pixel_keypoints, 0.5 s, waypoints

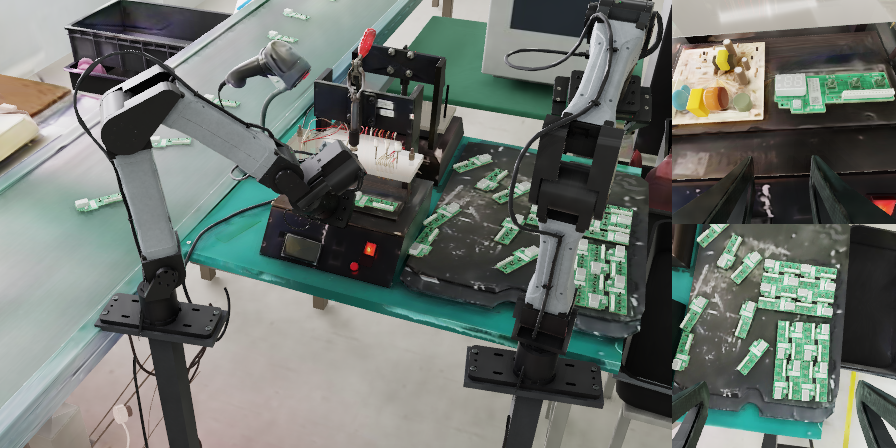R 417 -164 1217, 11 44 89, 97 13 -19, 98. L 0 -29 1389, 26 9 96, 92 27 -28, 38. Camera 883, 0 -82 -58

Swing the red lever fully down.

R771281500 L485453490520466489489455491
